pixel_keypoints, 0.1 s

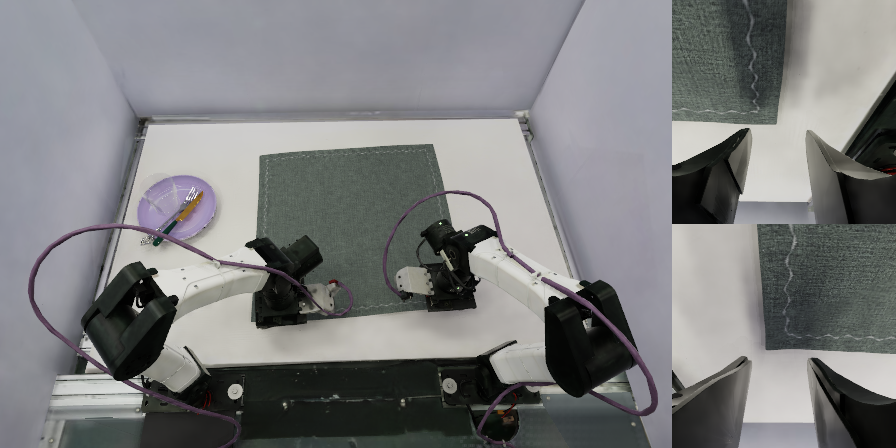R 263 158 975, -1 50 87, -10 -86 50, 45. L -151 196 951, -2 52 85, 11 85 -52, 46. Camera 967, 1 -51 -86

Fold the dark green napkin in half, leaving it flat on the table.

R632579503621629504615593501 L424605509431657510431617506
